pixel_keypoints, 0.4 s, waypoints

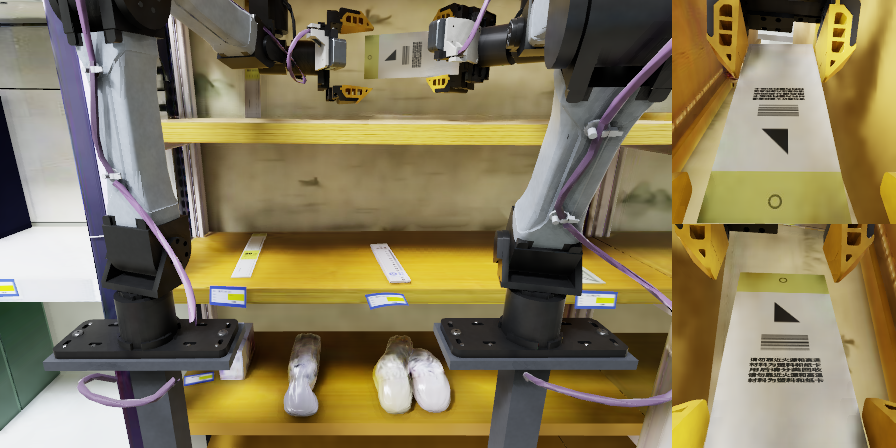R 168 -289 660, -71 -19 68, 1 -96 -27, 74. L 54 -292 690, 100 0 5, -1 98 20, 93. Camera 293, 0 -96 -29

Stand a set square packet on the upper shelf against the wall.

R669244494596297493599213497 L473262504538314510540214511
